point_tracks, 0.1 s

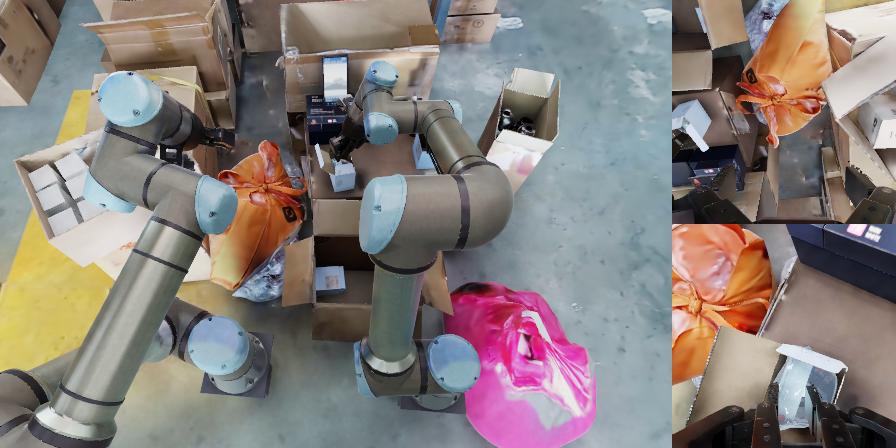R 17 -205 1201, -30 47 83, 81 -33 48, 24. L -278 -173 863, 3 0 100, -100 -7 3, 88. Camera 1403, 1 -49 -87
0: (355.5, 128.6, 1.102)
1: (335.8, 157.2, 1.191)
2: (347.6, 153.5, 1.212)
10: (183.8, 130.5, 0.743)
11: (181.8, 141.9, 0.864)
12: (231.3, 144.9, 0.861)

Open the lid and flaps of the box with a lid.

0: (352.3, 126.9, 1.102)
1: (338.6, 159.7, 1.190)
2: (345.5, 151.1, 1.214)
